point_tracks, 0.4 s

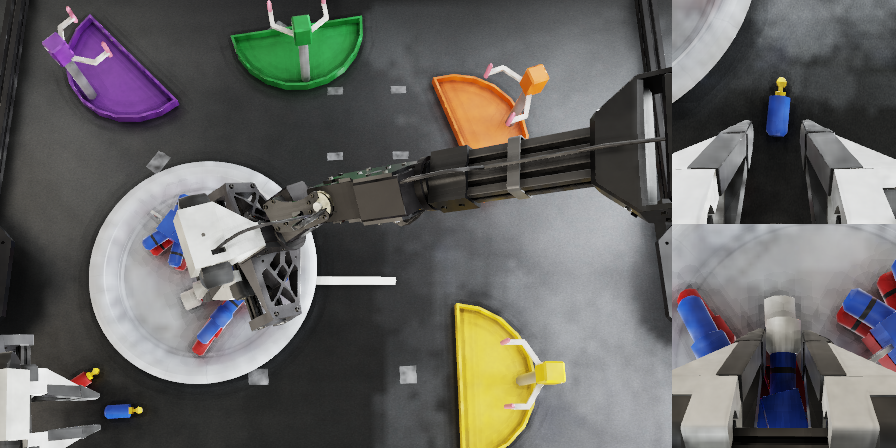R -142 68 777, -66 42 62, -35 -90 24, 19. L -257 195 728, 64 13 75, 14 95 -29, 26. Camera 802, 0 -28 -96
0: (273.7, 241.0, 0.703)
1: (213.1, 301.6, 0.772)
2: (202.3, 269.4, 0.781)
10: (-31.4, 421.1, 0.638)
11: (89.4, 434.8, 0.722)
12: (87.6, 389.9, 0.735)

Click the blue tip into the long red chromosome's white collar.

0: (277.1, 246.4, 0.715)
1: (217.6, 298.8, 0.788)
2: (212.0, 282.5, 0.793)
10: (-25.1, 419.8, 0.644)
11: (93.6, 435.0, 0.727)
12: (92.7, 389.6, 0.740)
